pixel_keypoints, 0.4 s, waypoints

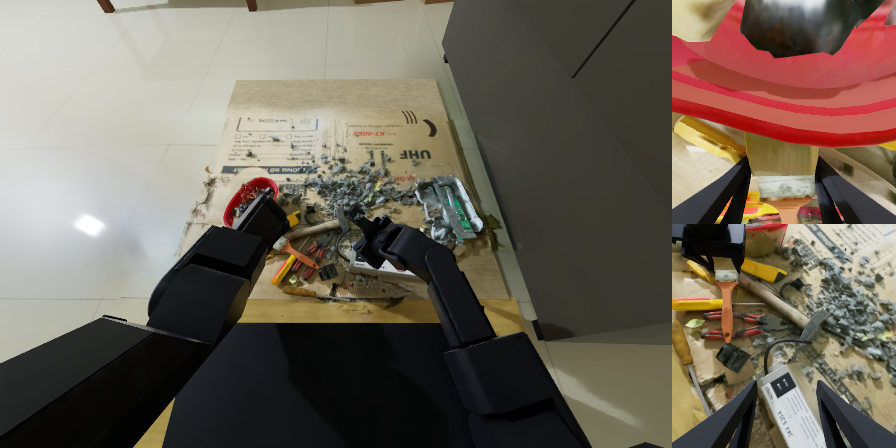R 62 35 636, -44 -7 90, 61 -76 24, 48. L -188 50 789, -3 45 89, 60 -71 37, 50. Base. Camera 745, -1 -50 -86

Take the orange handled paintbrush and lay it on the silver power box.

R555530499516538498534504501 L433498500447515496436534504 B500500500
